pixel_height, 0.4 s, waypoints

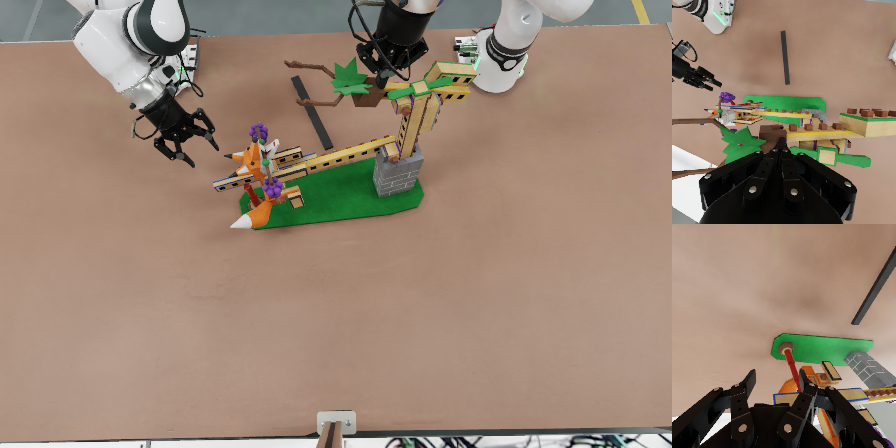R -343 867 500, 42 84 -33, 84 -22 50, 70. L 72 599 500, -17 98 -4, 95 17 27, 1. Camera 1046, -2 94 34, 100 2 0

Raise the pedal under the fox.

R203152177501501500499 L388075455496500511499
